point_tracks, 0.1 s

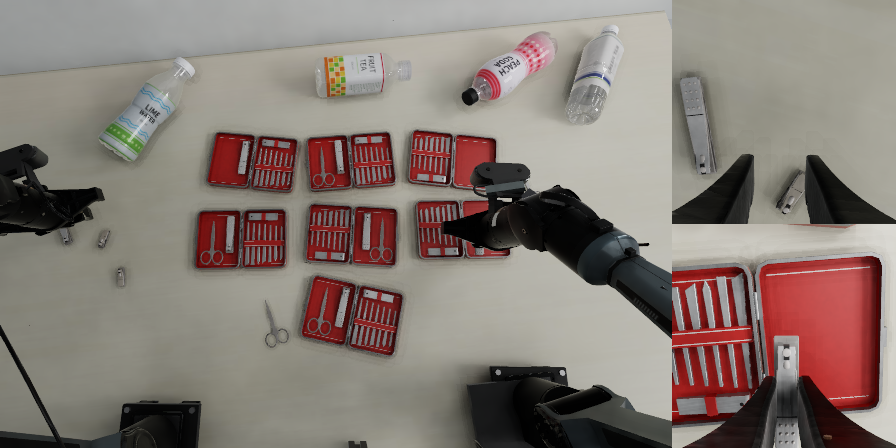R 250 16 662, 4 11 99, 100 5 -4, 13. L -459 -14 674, -6 10 99, 93 -35 9, 28. Camera 702, -1 -24 -97
0: (508.9, 226.1, 0.542)
1: (470.9, 232.9, 0.662)
2: (490.0, 233.8, 0.661)
10: (25.2, 206.2, 0.555)
11: (89.7, 211.5, 0.676)
12: (62.9, 221.0, 0.672)

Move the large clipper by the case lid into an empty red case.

0: (510.8, 215.7, 0.546)
1: (474.8, 223.0, 0.666)
2: (486.3, 222.8, 0.666)
10: (7.2, 215.6, 0.554)
11: (74.9, 217.7, 0.675)
12: (48.6, 228.3, 0.671)
